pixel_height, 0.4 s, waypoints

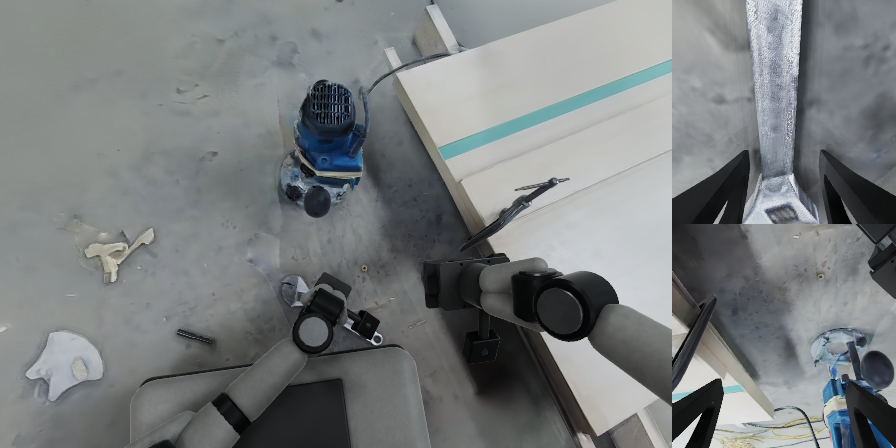R 265 674 142, -4 94 33, -99 0 -13, 79. L 91 960 124, -1 100 0, -48 0 -88, 44. Camera 978, 12 94 30, 99 -13 0

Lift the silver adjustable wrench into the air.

R450273306500500500501 L321308014499501499456
